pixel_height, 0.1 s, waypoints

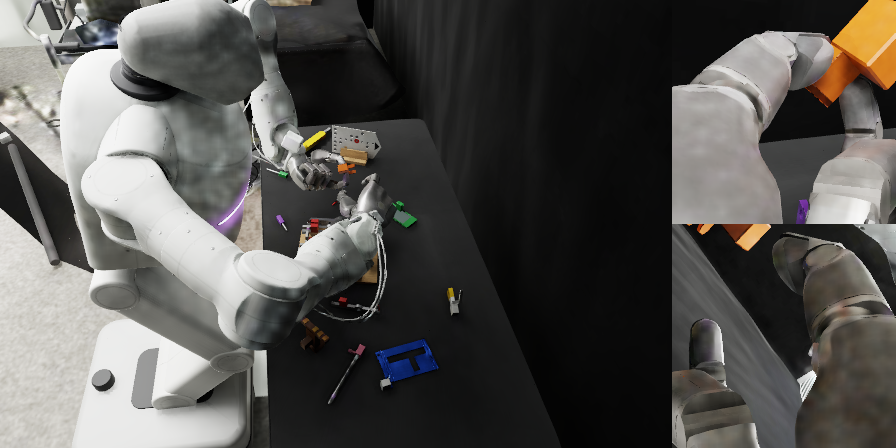R 45 795 857, -29 52 81, -89 18 -43, 43, tips -50 -70 199, -47 -122 200, -24 -78 97, -5 -82 91, 16 -87 80. L 27 836 982, 77 -53 -36, 2 58 -82, 11, tips -41 85 192, -42 106 194, -25 77 99, -5 79 94, 14 83 85. Camera 1058, 0 73 69, 100 0 0

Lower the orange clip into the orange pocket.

R355191263500500500502t500499500i500501500 L348171227498497499489t500500500i500500500
